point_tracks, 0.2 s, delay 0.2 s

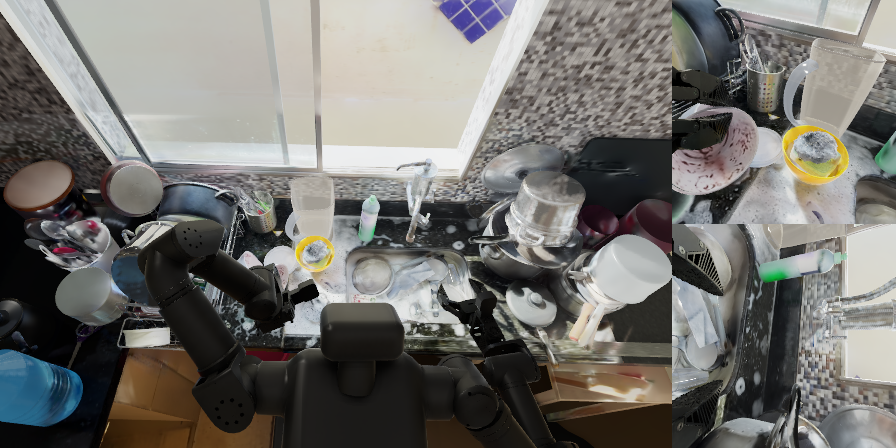R 389 181 1271, -19 -60 78, 98 -15 12, 95. L -199 141 1213, -15 -41 90, 32 84 44, 6. Camera 1413, 2 -53 -85
0: (469.0, 306.0, 1.177)
1: (436.1, 281.3, 1.264)
2: (468.5, 275.5, 1.278)
10: (273.6, 289.6, 1.105)
11: (275.0, 271.6, 1.218)
12: (271.9, 265.1, 1.207)

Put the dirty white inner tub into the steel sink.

0: (469.0, 306.0, 1.177)
1: (436.2, 281.4, 1.264)
2: (468.5, 275.5, 1.278)
10: (281.1, 288.7, 1.105)
11: (284.1, 272.0, 1.220)
12: (281.4, 266.8, 1.213)
